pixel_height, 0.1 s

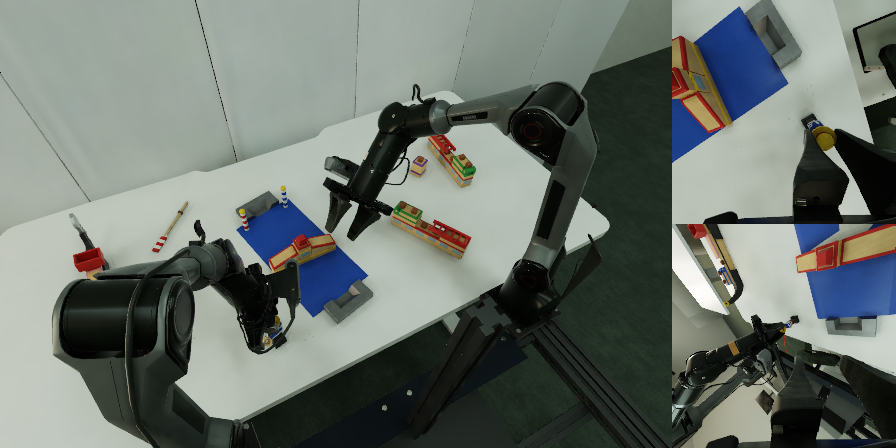R 12 615 487, -47 69 -55, 75 64 16, 50. L -122 718 346, 25 97 5, 14 1 -99, 29. Camera 804, 0 78 63, 100 0 0

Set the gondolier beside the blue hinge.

R342229189500500500501 L272322087498500499471
